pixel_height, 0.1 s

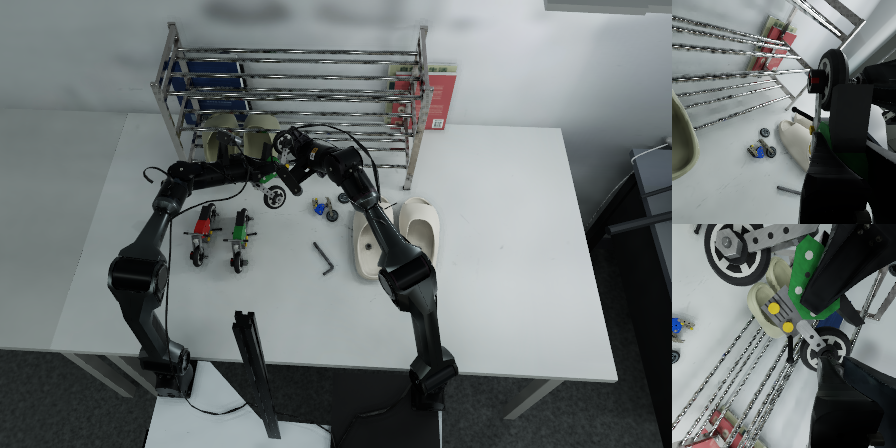R -116 1016 811, -55 52 66, -48 -84 27, 15. L -172 1062 795, 84 35 42, 55 -52 -66, 23. Camera 1351, -1 86 51, 100 1 0

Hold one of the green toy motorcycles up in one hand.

R290147332499500500485 L271165289500500500477
